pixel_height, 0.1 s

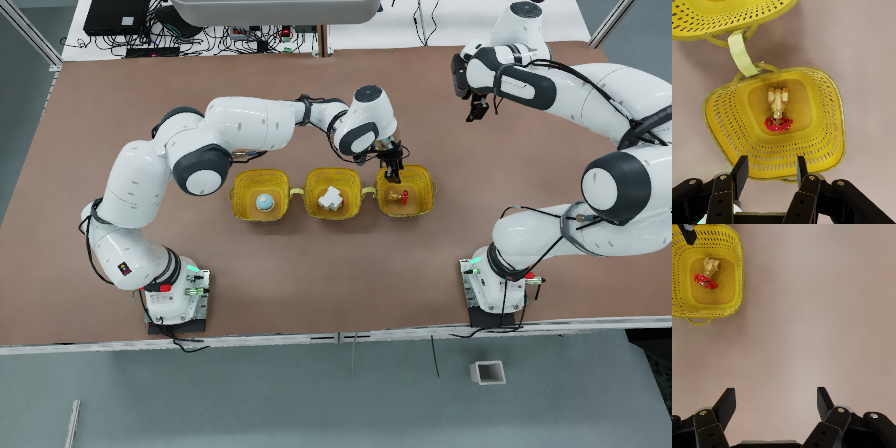R 404 911 751, -3 100 4, -5 -4 100, 79. L 198 1027 586, 36 93 -11, 23 3 97, 51. Camera 1197, -1 93 37, 100 1 0

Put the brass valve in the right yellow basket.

R467109286500500500501 L399174172501500500499
